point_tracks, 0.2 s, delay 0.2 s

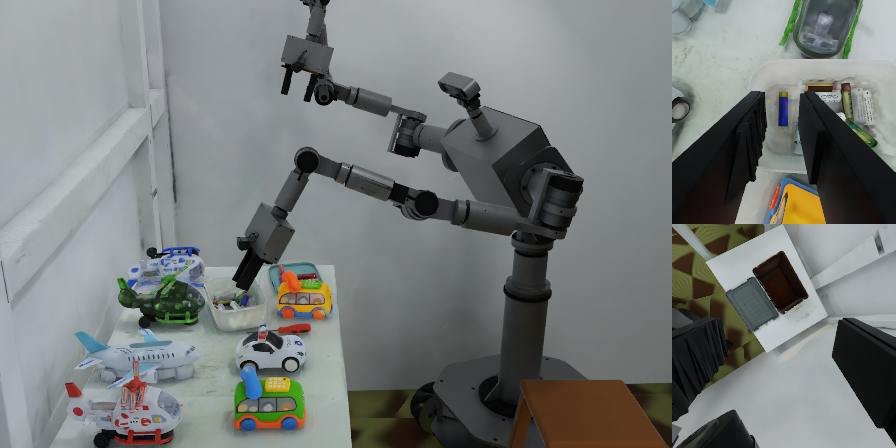R -121 -397 2237, -28 94 20, -86 -34 38, 72. L -203 122 1594, -49 86 14, -33 -32 89, 23. Camera 766, 0 -94 -34
0: (307.0, 55.2, 2.213)
1: (309.1, 98.0, 2.220)
2: (283.7, 89.8, 2.255)
10: (268.6, 232.7, 1.577)
11: (240.4, 276.4, 1.613)
12: (244.6, 284.2, 1.574)

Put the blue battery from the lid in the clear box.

0: (307.0, 55.1, 2.213)
1: (309.1, 98.0, 2.220)
2: (283.8, 89.8, 2.255)
10: (281.2, 216.2, 1.577)
11: (252.7, 260.3, 1.612)
12: (257.1, 267.6, 1.575)
